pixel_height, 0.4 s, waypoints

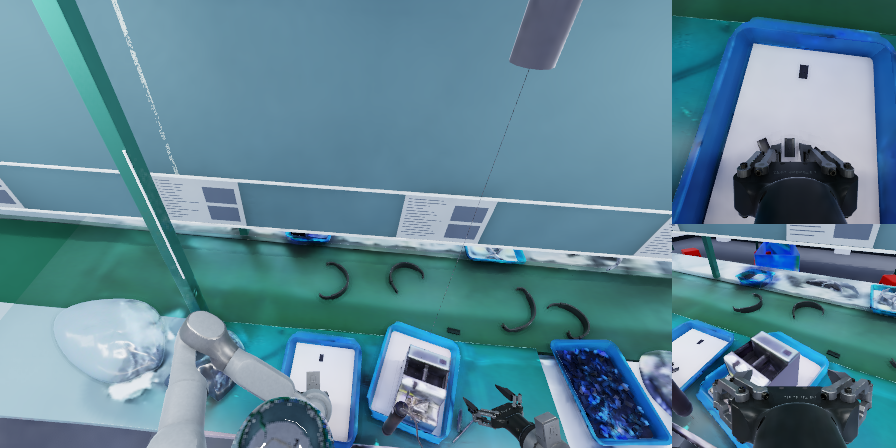R 429 996 346, -27 58 77, 95 0 33, 102. L -33 1250 416, -2 90 43, 100 0 4, 26. Camera 1272, 2 71 70, 100 -3 0

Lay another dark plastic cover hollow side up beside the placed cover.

L314395018500500500482
